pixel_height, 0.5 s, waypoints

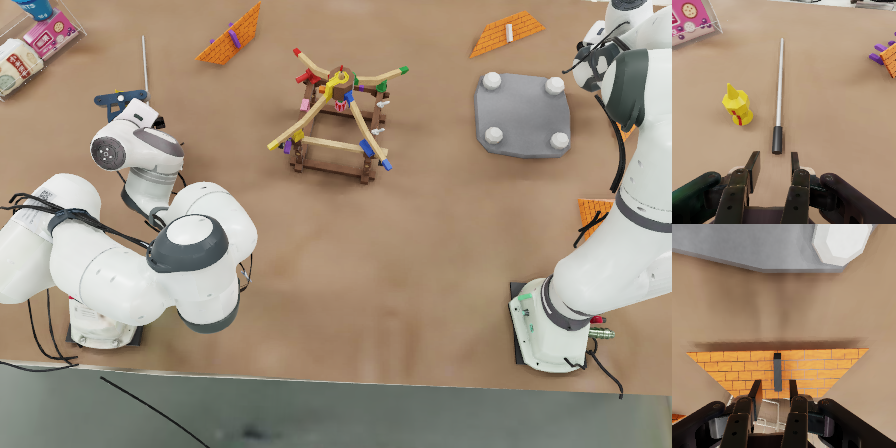R 780 1101 815, 44 90 4, -9 0 100, 31. L -491 1141 719, -13 72 68, 98 0 19, 34. Camera 1205, 2 94 35, 100 -2 0

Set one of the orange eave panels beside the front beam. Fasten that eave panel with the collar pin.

R619097047500500500501 L147115020500500500500
